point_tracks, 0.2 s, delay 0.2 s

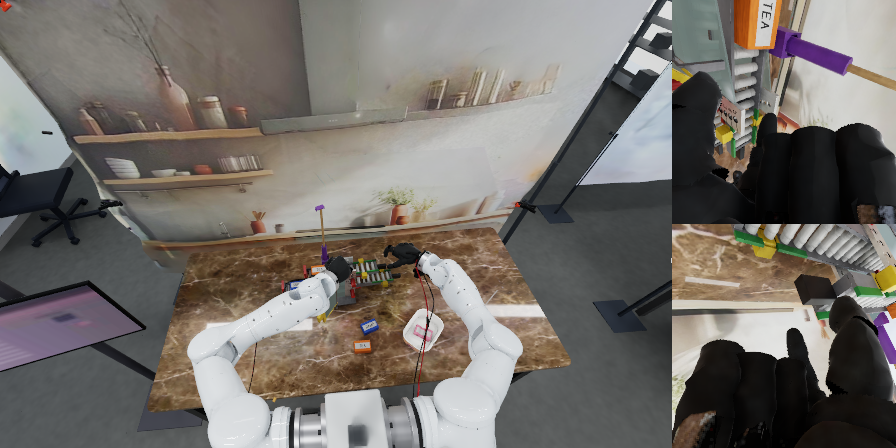R 219 154 1243, -85 43 30, 15 74 -65, 38, tips 2 -117 210, 11 -169 196, -24 -127 100, -12 -129 91, 9 -120 82. L -5 182 1137, -17 31 94, 55 -76 35, 48, tips -37 112 206, -22 170 200, -28 125 101, -16 122 93, 2 118 86. Camera 1237, -2 -66 -75
0: (415.5, 249.4, 1.207)
1: (386.8, 255.6, 1.262)
2: (390.5, 267.0, 1.224)
3: (0.002, -0.117, 0.210)
4: (0.011, -0.169, 0.196)
5: (-0.024, -0.127, 0.100)
6: (-0.012, -0.129, 0.091)
7: (0.009, -0.120, 0.082)
10: (340.7, 266.3, 1.024)
11: (339.7, 264.5, 1.149)
12: (329.8, 279.3, 1.125)
13: (-0.037, 0.112, 0.206)
14: (-0.022, 0.170, 0.200)
15: (-0.028, 0.125, 0.101)
16: (-0.016, 0.122, 0.093)
17: (0.002, 0.118, 0.086)

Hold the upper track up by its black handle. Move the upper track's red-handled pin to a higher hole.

0: (415.0, 249.9, 1.209)
1: (386.5, 256.1, 1.263)
2: (390.0, 267.2, 1.226)
4: (0.011, -0.170, 0.196)
10: (361.8, 285.2, 1.014)
11: (356.0, 276.4, 1.136)
12: (342.7, 283.4, 1.119)
13: (-0.032, 0.116, 0.205)
14: (-0.018, 0.163, 0.198)
